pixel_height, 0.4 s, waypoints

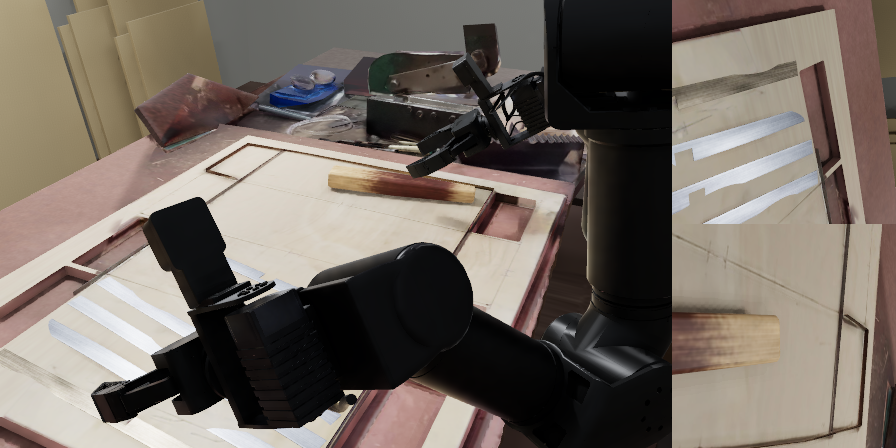R 137 508 1152, -79 57 23, 28 0 96, 103. L -178 446 508, -56 58 59, 72 0 69, 103. Camera 589, 0 48 88, 100 0 0

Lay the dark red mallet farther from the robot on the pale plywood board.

R406181044500497499500
